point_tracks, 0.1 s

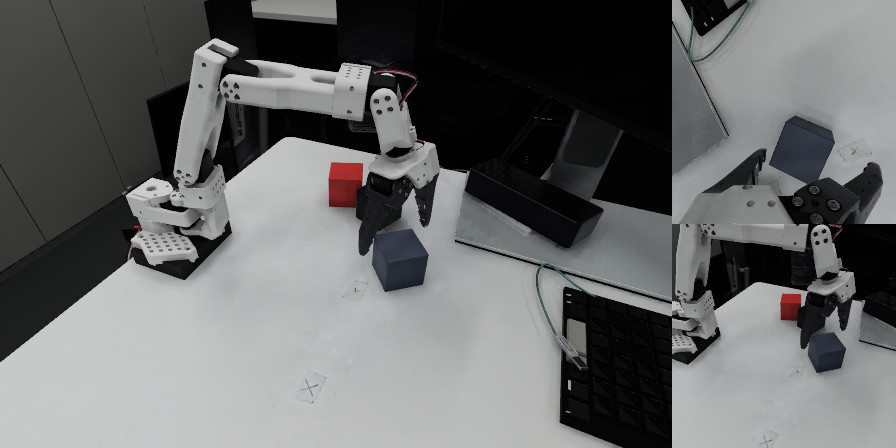R 86 4 447, 31 77 56, -79 54 -31, 78. Camera 353, -1 -78 -62
0: (386.9, 131.7, 0.381)
1: (442.6, 204.9, 0.462)
2: (379.4, 251.6, 0.432)

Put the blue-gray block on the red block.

0: (396.9, 130.6, 0.381)
1: (450.1, 207.8, 0.460)
2: (379.9, 247.3, 0.438)
